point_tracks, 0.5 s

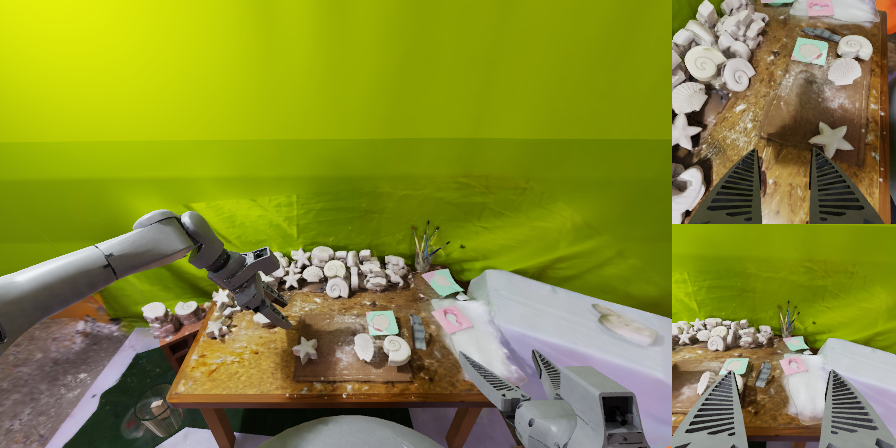R 291 238 483, 1 -14 99, 100 -3 -1, 119. L -139 243 732, 47 66 58, 31 49 -82, 67. Base. Camera 661, -1 -86 -51
0: (552.4, 414.2, 0.364)
1: (460.3, 358.9, 0.484)
2: (538.9, 356.7, 0.482)
10: (256.0, 290.7, 0.663)
11: (287.3, 326.8, 0.696)
12: (282.2, 302.2, 0.768)
base: (0.000, 0.000, 0.000)

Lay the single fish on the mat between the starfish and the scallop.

10: (240.4, 282.1, 0.687)
11: (269.2, 319.1, 0.719)
12: (266.5, 296.0, 0.791)
base: (0.000, 0.000, -0.001)
